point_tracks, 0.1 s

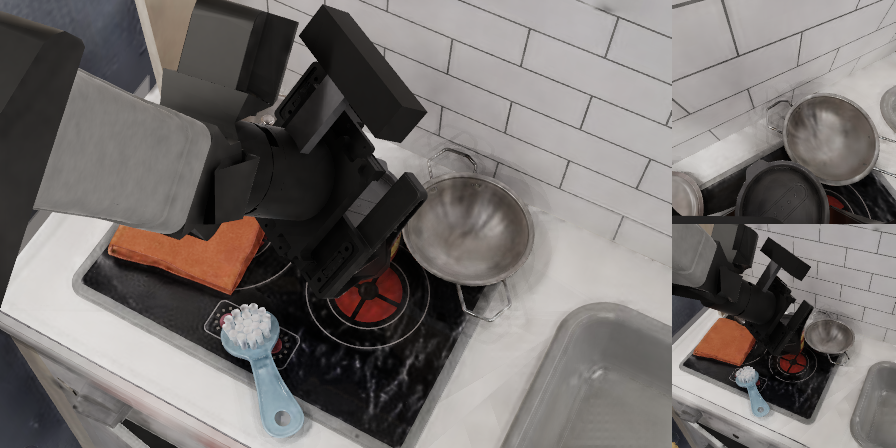R 8 4 751, 64 5 77, 50 73 -46, 74. Camera 676, 0 -51 -86
0: (229.3, 220.4, 0.659)
1: (315.5, 183.9, 0.773)
2: (380.7, 278.4, 0.729)

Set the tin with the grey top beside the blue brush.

0: (234.2, 207.6, 0.657)
1: (317.8, 169.3, 0.771)
2: (385.4, 262.7, 0.729)
